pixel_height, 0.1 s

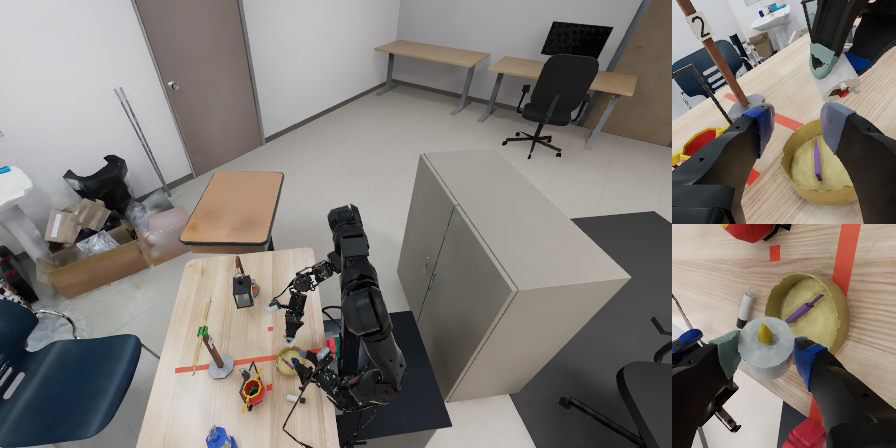R -164 1014 547, -23 66 -72, -21 69 70, 36. L -129 1004 482, -81 -5 58, 53 35 77, 31. Camera 1116, 0 66 75, 100 0 0

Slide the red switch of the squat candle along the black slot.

R297334089511487535487 L297356112500500500501
